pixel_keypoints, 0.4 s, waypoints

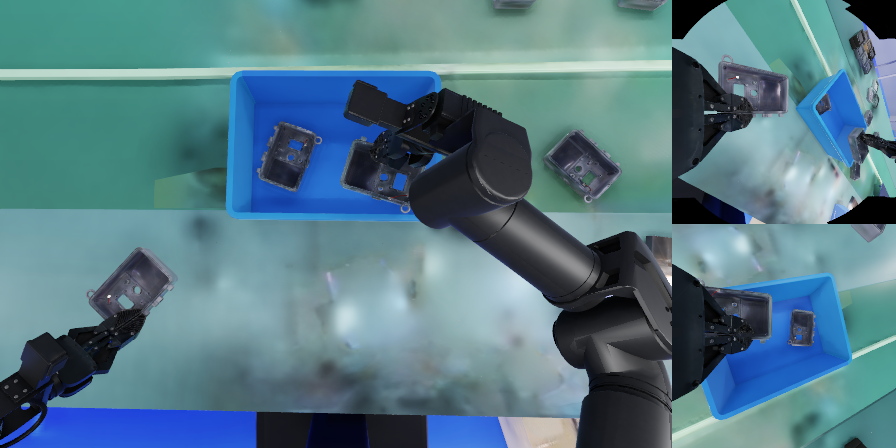R 79 -139 712, -30 -3 95, 30 -95 6, 4. L -356 168 708, 43 -38 82, 74 67 -7, 4. Camera 881, -3 -7 -100

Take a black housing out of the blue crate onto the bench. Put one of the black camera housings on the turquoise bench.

R575390486541412488544398488 L249698494318641495312630494
